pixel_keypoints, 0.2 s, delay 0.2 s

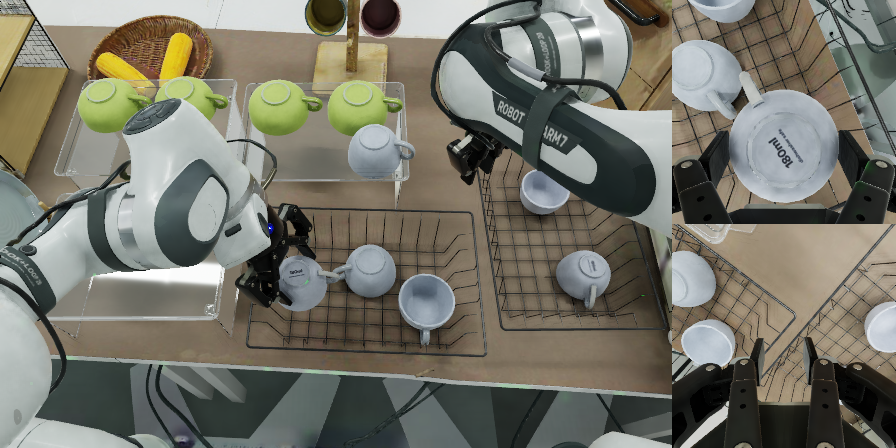R 216 -82 781, 2 57 82, 82 -47 31, 36. L -58 84 778, 39 57 72, -42 81 -41, 79. Camera 855, -3 -48 -88

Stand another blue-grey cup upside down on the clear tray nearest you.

R755438493707517501742509484 L303470363347579389372527371
